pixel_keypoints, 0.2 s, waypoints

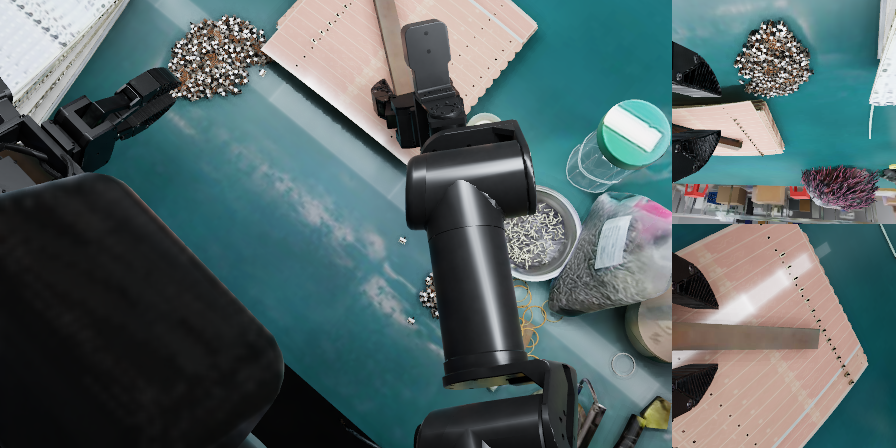R 94 -188 1132, -12 -44 89, 98 -21 3, 49. L -217 -169 1057, 61 -52 59, 35 -49 -80, 30. Camera 1158, 0 -17 -99

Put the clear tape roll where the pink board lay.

R603317459555301468611270465 L256365500334284502326318499
